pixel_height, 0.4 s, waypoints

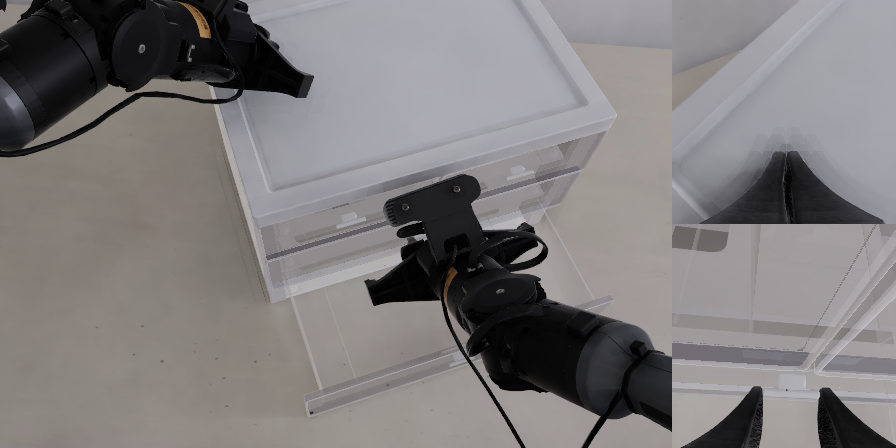R 98 590 304, -13 72 69, 94 -13 31, 28. L -67 455 438, 38 71 60, 85 0 -53, 0. Camera 697, 0 88 48, 100 0 0

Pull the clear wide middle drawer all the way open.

R436254107497501499472 L266056238497500502500
